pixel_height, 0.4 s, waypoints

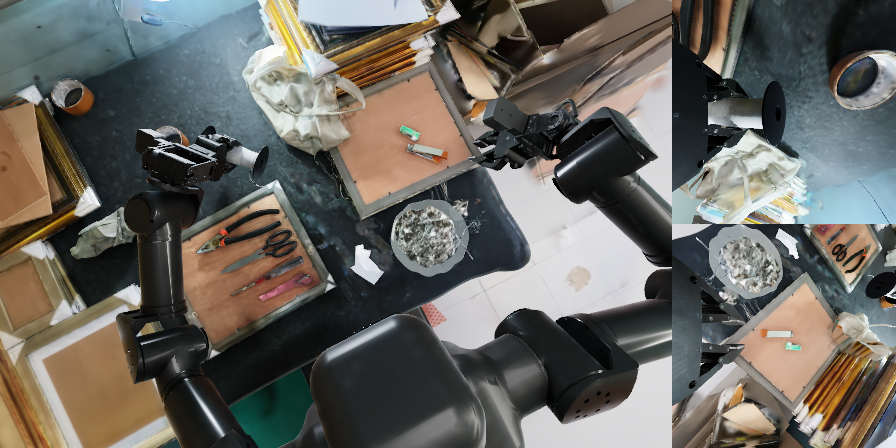R 327 831 287, -40 90 15, 34 0 94, 31. L -240 865 294, 30 86 41, 30 -49 82, 42. Camera 967, 0 99 14, 100 0 0

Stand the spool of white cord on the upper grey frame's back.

R479152136500500500501 L264155126539527527458
